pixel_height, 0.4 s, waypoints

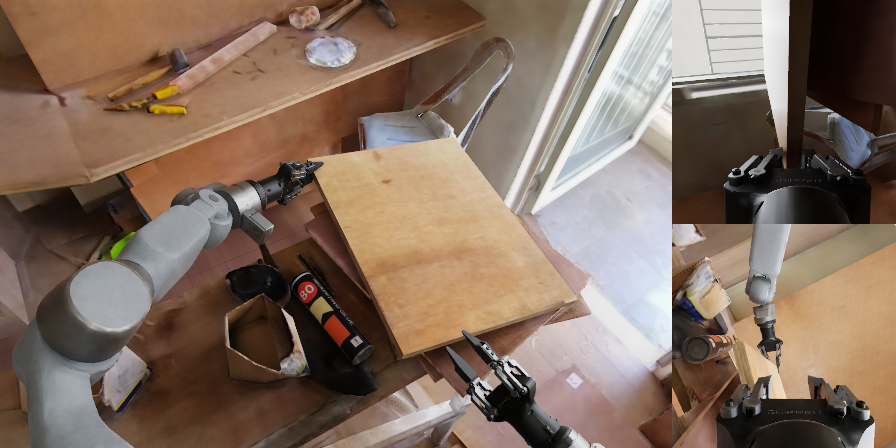R 189 721 309, -63 -10 77, 42 -88 22, 41. L -37 769 723, 66 30 69, -30 95 -13, 22. Camera 869, 0 80 60, 100 0 0

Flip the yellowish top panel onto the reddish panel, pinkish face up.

R453347145506497495499 L321159125503500496489
